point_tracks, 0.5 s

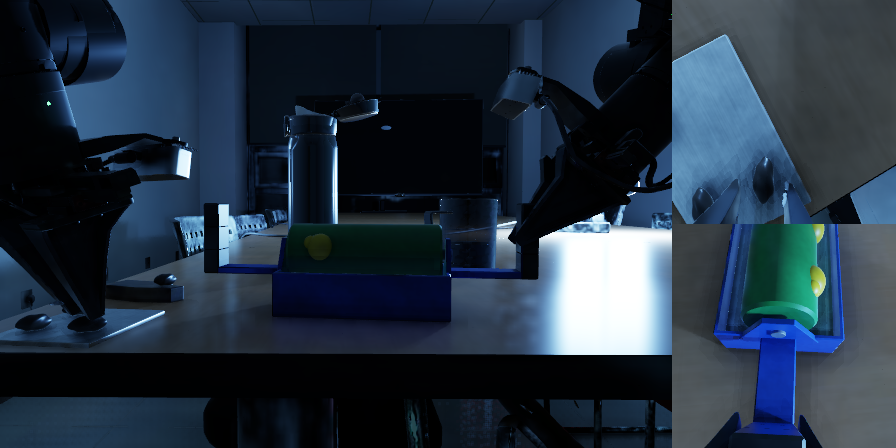R 159 5 472, -69 71 11, 14 -2 99, 28. L -173 50 384, 19 94 27, 79 2 -61, 24. Camera 92, 0 -100 -4
0: (636.2, 124.8, 0.459)
1: (533.5, 231.2, 0.449)
2: (522.4, 229.5, 0.496)
10: (20.8, 121.6, 0.352)
11: (97.8, 301.0, 0.371)
12: (64.1, 294.7, 0.398)

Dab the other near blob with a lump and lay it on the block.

0: (636.0, 125.2, 0.459)
1: (529.8, 230.8, 0.463)
2: (525.2, 230.1, 0.482)
10: (28.9, 138.0, 0.355)
11: (103.6, 315.4, 0.375)
12: (67.6, 308.0, 0.401)
